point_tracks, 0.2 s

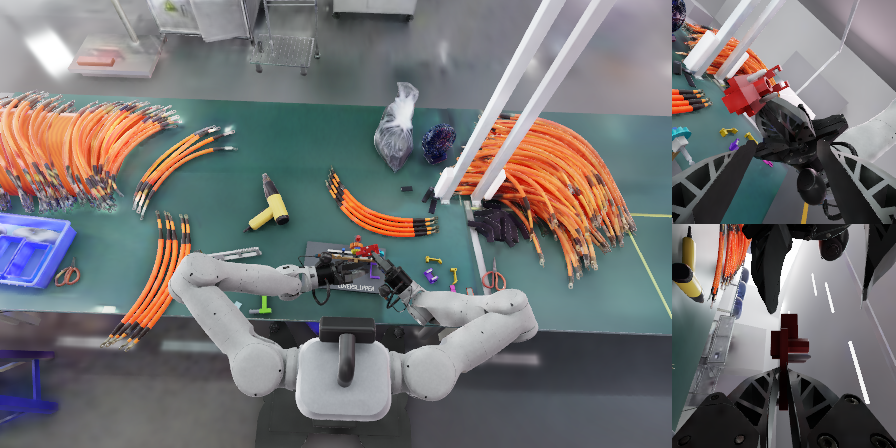R 124 100 1223, -69 -72 11, 1 -16 -99, 6. L 90 148 1201, 97 -16 21, 24 25 -94, 59. Camera 1395, 1 -48 -88
0: (396.1, 278.5, 1.210)
1: (371.3, 253.2, 1.236)
2: (372.1, 252.7, 1.210)
10: (328.3, 274.2, 1.177)
11: (366.2, 272.0, 1.165)
12: (359.0, 263.5, 1.238)

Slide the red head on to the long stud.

0: (396.2, 278.4, 1.210)
1: (371.5, 253.1, 1.233)
2: (372.1, 252.7, 1.214)
10: (329.0, 280.3, 1.182)
11: (365.0, 270.5, 1.156)
12: (360.0, 266.0, 1.234)
